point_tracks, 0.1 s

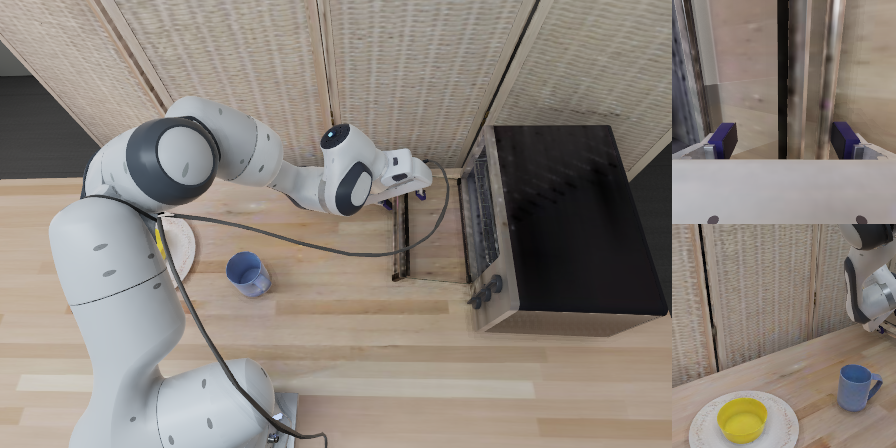R 173 -59 992, 59 39 71, -80 23 55, 80. Camera 927, -7 -46 -89
0: (380.2, 177.8, 0.907)
1: (423.2, 194.9, 0.965)
2: (387.3, 205.5, 1.020)

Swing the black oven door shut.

0: (381.3, 168.7, 0.870)
1: (430.2, 184.2, 0.915)
2: (394.7, 198.0, 0.977)
